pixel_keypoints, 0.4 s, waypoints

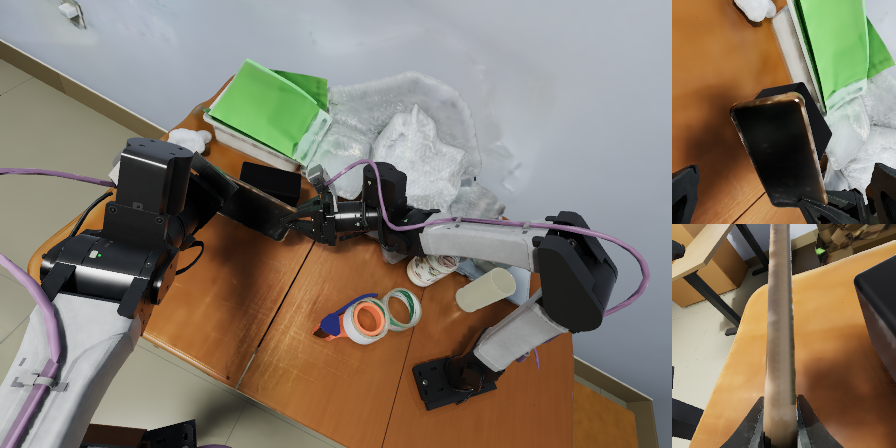R -89 -8 658, -100 4 3, 0 -49 87, 11. L -204 -41 519, -6 -34 94, 70 -68 -20, 89. Camera 711, 32 -49 -81

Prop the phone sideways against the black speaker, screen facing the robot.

R519491584464518614464509593 L231487288324456392232506301
